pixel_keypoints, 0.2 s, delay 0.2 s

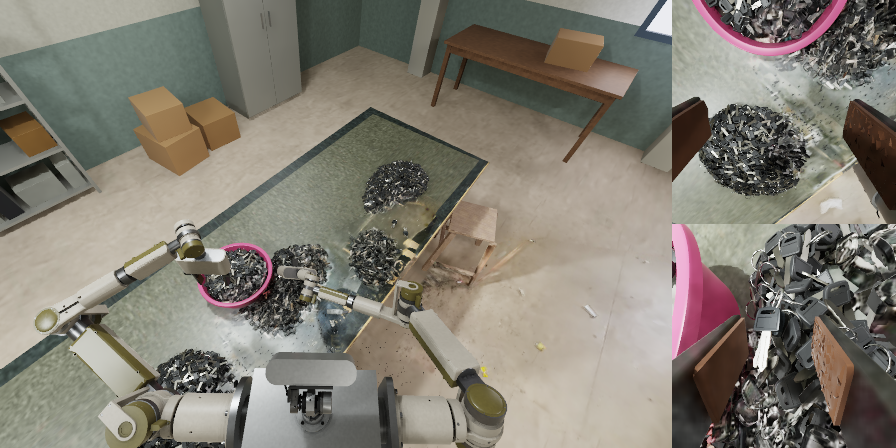R -225 213 1418, -46 4 89, 88 15 45, 39. L -420 196 1058, -4 62 78, 100 4 2, 84. Camera 1324, 2 -63 -78

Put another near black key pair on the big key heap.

R463568460446566462462567466
